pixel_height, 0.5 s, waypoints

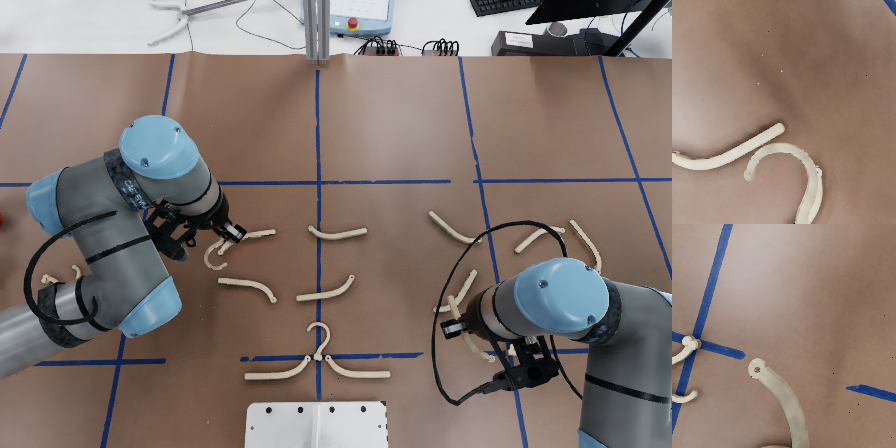R 249 685 67, 0 100 0, -96 0 -29, 11. L -202 685 241, 0 100 0, -82 0 57, 17. Camera 798, 2 93 36, 100 -2 0

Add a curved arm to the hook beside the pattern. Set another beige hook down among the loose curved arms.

R473353070500429500490 L262235071500509500483
